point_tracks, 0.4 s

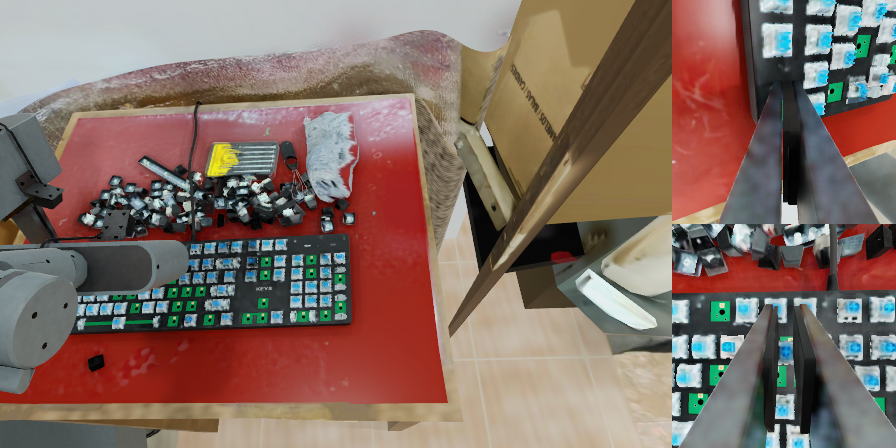R -241 42 528, 1 1 100, 100 -3 -1, 7. L -408 38 562, 8 81 58, -3 58 -81, 0. Camera 505, -8 -49 -87
0: (103.8, 264.1, 0.408)
1: (147.3, 255.8, 0.528)
2: (167.6, 255.2, 0.528)
10: (4.2, 176.8, 0.493)
11: (46.9, 255.2, 0.554)
12: (55.6, 246.3, 0.570)

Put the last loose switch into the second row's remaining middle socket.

0: (108.8, 265.0, 0.412)
1: (152.3, 256.2, 0.532)
2: (169.8, 255.8, 0.532)
10: (4.4, 176.7, 0.493)
11: (47.1, 255.1, 0.554)
12: (55.8, 246.2, 0.570)
